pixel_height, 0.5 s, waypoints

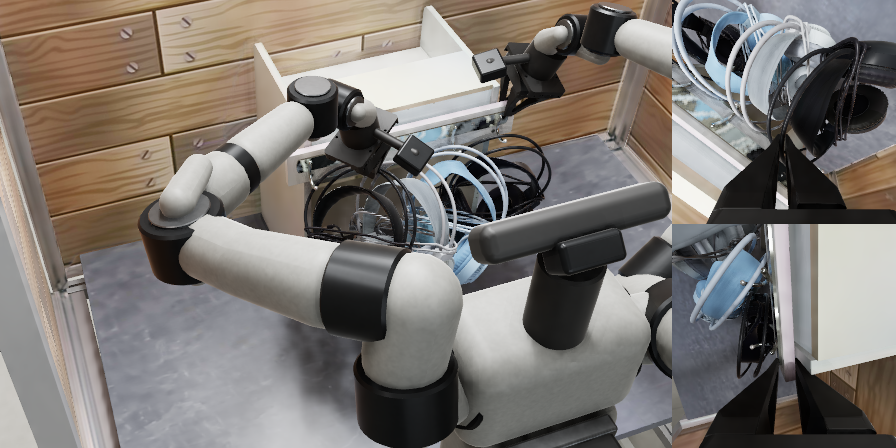R 277 861 1130, -33 93 15, -28 -24 93, 19. L 52 872 986, 18 96 22, -54 28 -79, 6. Camera 1235, 0 71 71, 100 0 0

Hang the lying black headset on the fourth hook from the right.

R508105374501500500490 L369174355500499500494
